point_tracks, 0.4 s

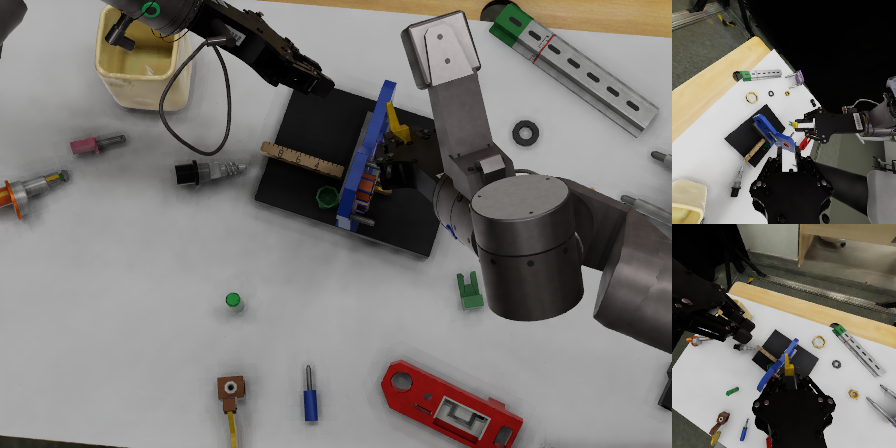R 61 -75 938, -28 -35 89, 94 -28 19, 15. L -20 -127 901, 71 33 62, 38 56 -73, 21. Camera 1087, 0 -20 -98
0: (455.3, 182.2, 0.831)
1: (385.7, 145.6, 0.934)
2: (422.3, 135.2, 0.941)
10: (203.4, 13.3, 0.826)
11: (321.9, 87.9, 0.886)
12: (304.3, 65.9, 0.916)

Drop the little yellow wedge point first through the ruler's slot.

0: (434.1, 182.1, 0.830)
1: (368.9, 130.7, 0.928)
2: (389.6, 124.6, 0.932)
10: (205.3, 14.1, 0.827)
11: (322.7, 89.1, 0.888)
12: (304.6, 66.2, 0.919)
